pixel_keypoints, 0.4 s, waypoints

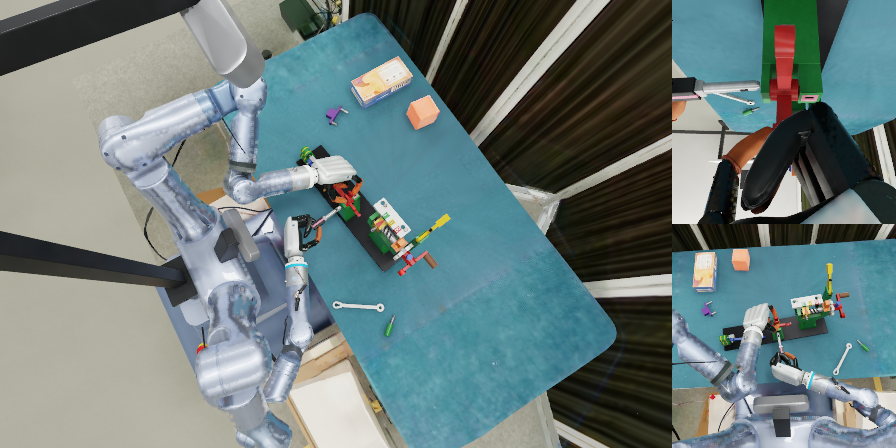R -53 2 955, 49 -16 86, -60 -77 20, 17, tips -34 96 110, -58 112 138, -43 77 79, -57 76 66, -73 78 56. L 36 -74 928, 46 74 49, 80 -59 14, 20, tips 12 96 117, 35 120 140, 30 83 80, 44 81 69, 59 84 56. Camera 1051, 0 -24 -97

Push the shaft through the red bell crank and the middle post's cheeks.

R459511502484504504481496501t500500501i500499500 L493407500516457499510464501t500500500i500500500
